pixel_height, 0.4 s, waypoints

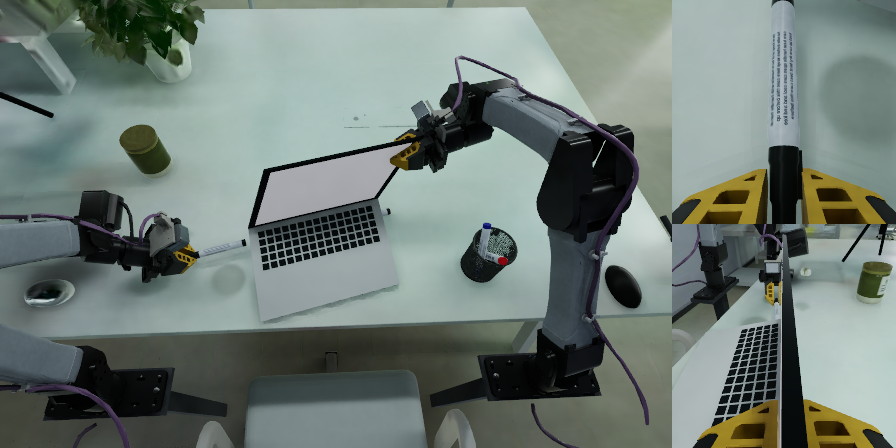R 122 526 464, -95 18 -27, -27 0 96, 5. L -306 687 318, 71 67 21, 31 -2 -95, 12. Camera 720, 1 86 51, 100 -1 0

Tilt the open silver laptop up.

R394153204509499505495 L190257034500500500488
